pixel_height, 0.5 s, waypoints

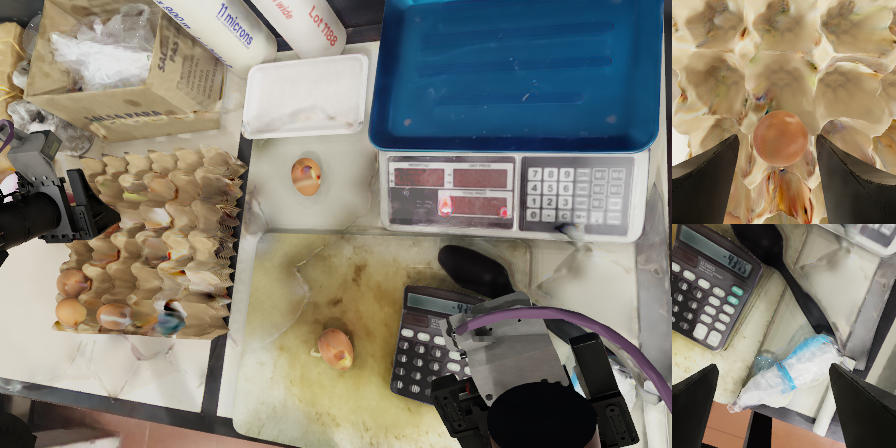R -32 551 -30, -18 76 62, 96 -1 28, 81. L -659 643 209, 2 85 52, 100 1 -5, 57. Camera 744, -36 90 23, 93 37 0

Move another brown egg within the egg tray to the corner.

R529391188499499501500 L103219090497500499501
